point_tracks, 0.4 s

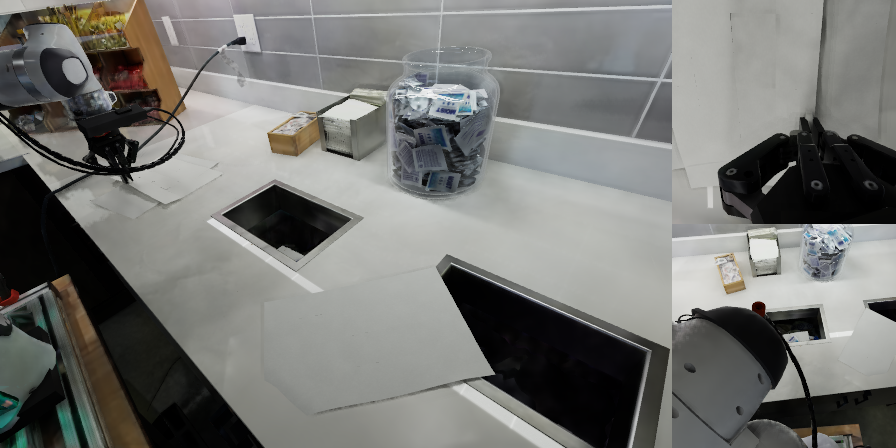R -549 -121 860, 10 80 59, -58 53 -62, 9. Camera 404, -11 -79 -61
0: (102.6, 133.6, 0.789)
1: (131.5, 175.4, 0.869)
2: (120.8, 180.2, 0.851)

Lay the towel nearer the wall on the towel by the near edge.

0: (93.8, 139.9, 0.772)
1: (123.6, 181.9, 0.851)
2: (115.8, 185.7, 0.839)
